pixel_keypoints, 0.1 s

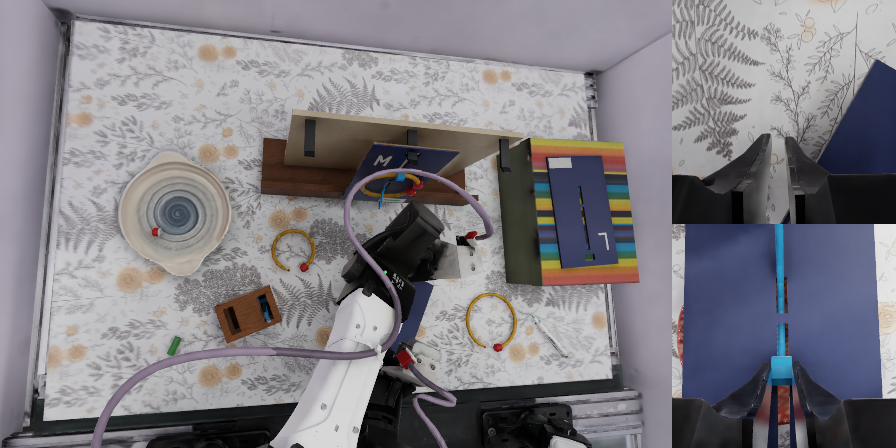R 77 206 627, 22 -66 72, 91 41 9, 12. L 129 63 670, 55 3 83, 11 99 -11, 9. Camera 702, 19 -12 -97

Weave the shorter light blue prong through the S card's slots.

R531780504538667497547674497 L540557500571565500569537500
